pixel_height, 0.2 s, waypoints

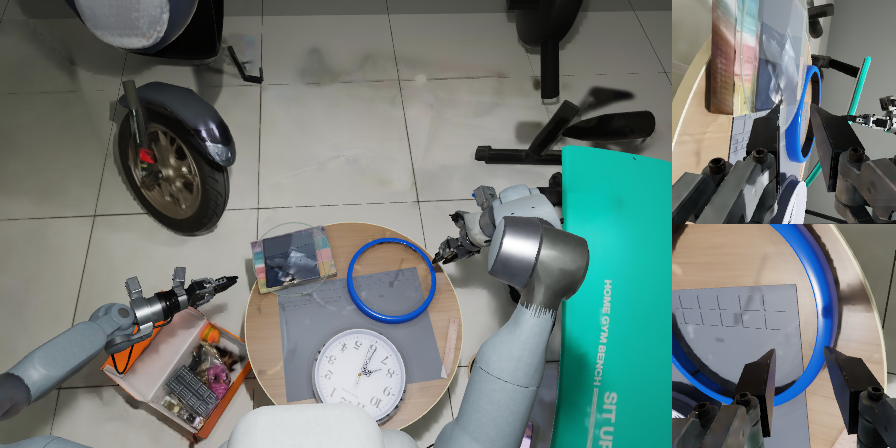R 269 1106 438, -37 93 -5, 92 37 12, 32. L -264 1110 388, 80 36 48, 31 -93 18, 19. Camera 1213, 0 90 44, 100 0 0

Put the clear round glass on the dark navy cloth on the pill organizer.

R440262108500500500501 L231280115501500499501
